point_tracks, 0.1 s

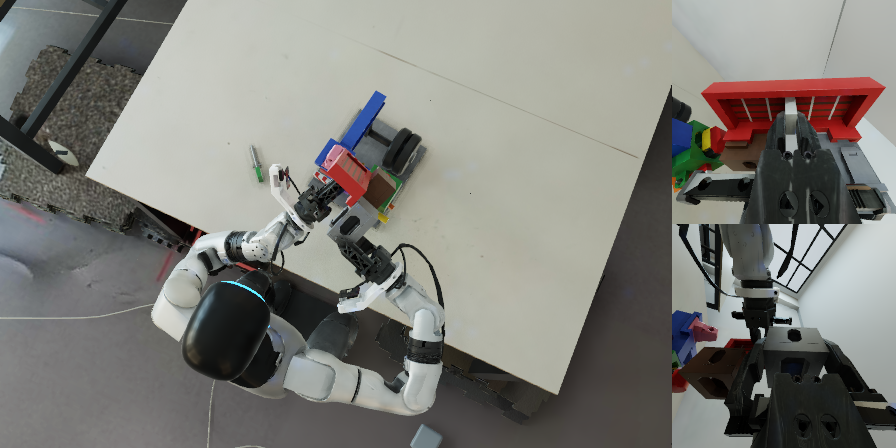R 12 21 1107, -74 -67 -10, -11 27 -96, 68. L 19 -84 1136, 76 -61 -25, -11 26 -96, 12. Camera 1398, 0 -23 -97
0: (391.0, 279.5, 1.120)
1: (345.1, 228.9, 1.149)
2: (340.3, 242.9, 1.065)
10: (298.3, 217.9, 1.166)
11: (345.4, 180.1, 1.121)
12: (347.0, 176.9, 1.151)

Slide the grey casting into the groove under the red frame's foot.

0: (392.8, 278.0, 1.119)
1: (346.4, 229.9, 1.130)
2: (343.6, 237.4, 1.085)
10: (298.3, 217.9, 1.166)
11: (345.7, 179.5, 1.126)
12: (346.8, 177.5, 1.146)
